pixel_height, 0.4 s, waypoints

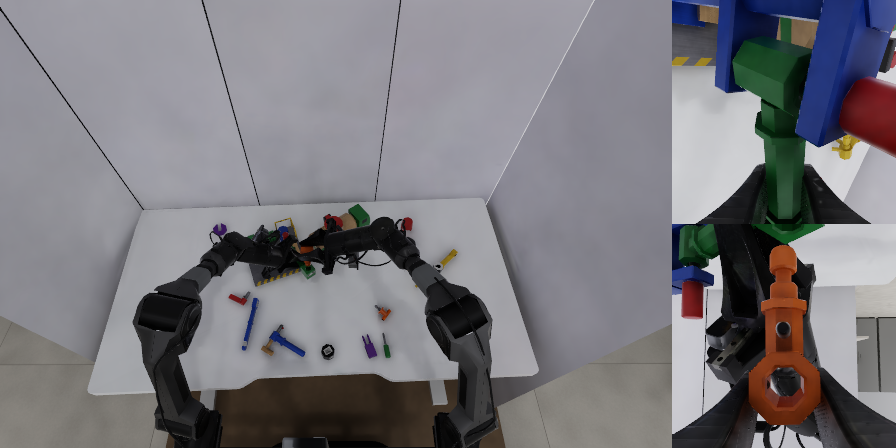R -82 827 477, -89 46 7, -6 3 -100, 30. L -107 935 508, 69 69 21, 58 -70 41, 18. Camera 1071, 0 83 56, 100 1 0

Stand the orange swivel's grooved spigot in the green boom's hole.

R305253235499500500470 L299261136500500500482
